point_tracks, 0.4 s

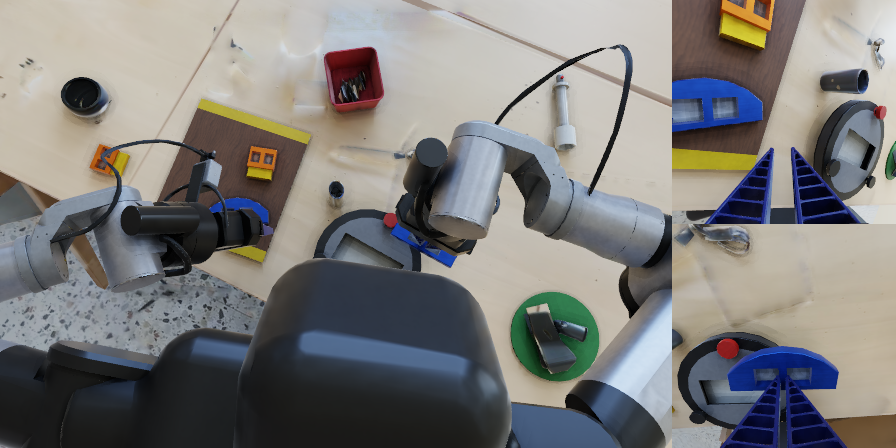R 143 28 901, 0 22 98, 87 49 -11, 8. L -119 12 939, 50 -6 86, 85 -16 -50, 19. Camera 983, 0 -22 -98
0: (439.5, 225.5, 0.784)
1: (418.1, 237.4, 0.902)
2: (433.5, 245.9, 0.900)
10: (214.4, 236.9, 0.835)
11: (273.4, 229.3, 0.929)
12: (254.9, 232.8, 0.949)

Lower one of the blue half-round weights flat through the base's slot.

0: (396.9, 238.8, 0.780)
1: (383.4, 250.1, 0.898)
2: (394.5, 256.3, 0.896)
10: (214.7, 214.9, 0.825)
11: (259.3, 215.5, 0.936)
12: (238.4, 217.3, 0.946)
